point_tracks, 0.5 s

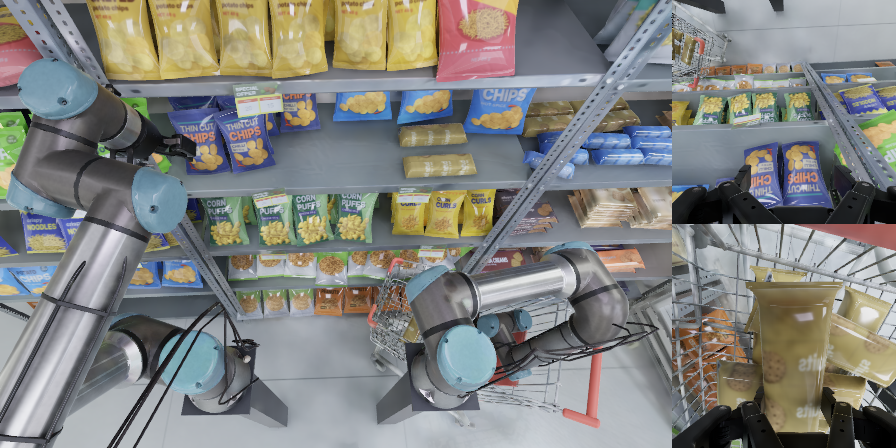R 519 455 1529, -46 38 80, -22 82 -52, 60. L -346 -140 757, 1 9 100, -100 -1 1, 88. Camera 877, 1 -53 -85
0: (481.8, 327.8, 1.433)
1: (459.9, 323.1, 1.550)
2: (459.1, 341.7, 1.508)
10: (137.9, 137.9, 0.637)
11: (143.7, 156.5, 0.757)
12: (195.3, 156.8, 0.757)

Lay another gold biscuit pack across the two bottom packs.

0: (482.6, 327.4, 1.429)
1: (460.7, 322.8, 1.546)
2: (459.9, 341.2, 1.505)
